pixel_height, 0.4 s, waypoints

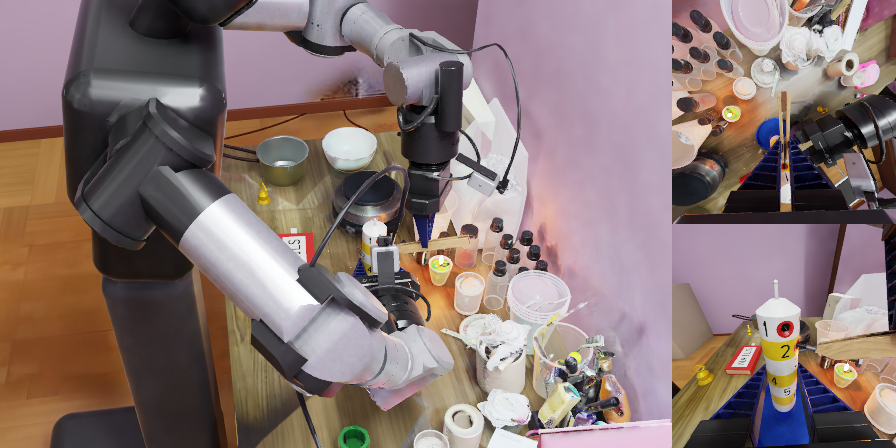R 63 982 984, -16 14 98, 99 0 16, 40. L 148 909 958, 8 96 -25, -34 -21 -92, 11. Camera 1110, 0 67 74, 100 0 0

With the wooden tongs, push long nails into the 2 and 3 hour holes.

R373261128500500500460 L422240199501500500489
